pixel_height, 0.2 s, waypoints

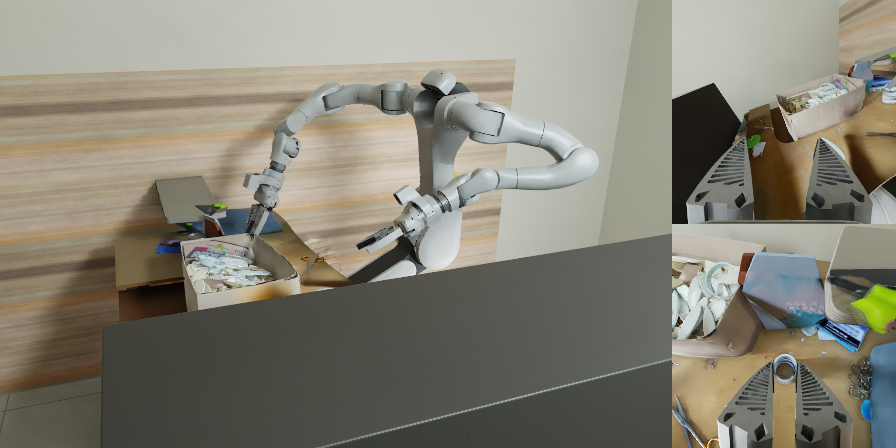R -300 746 1944, -37 89 -26, -57 0 82, 41. L 83 636 1547, -86 42 -30, -18 29 94, 118. Camera 830, 0 34 94, 100 0 0

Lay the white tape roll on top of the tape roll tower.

R251235079501500500496
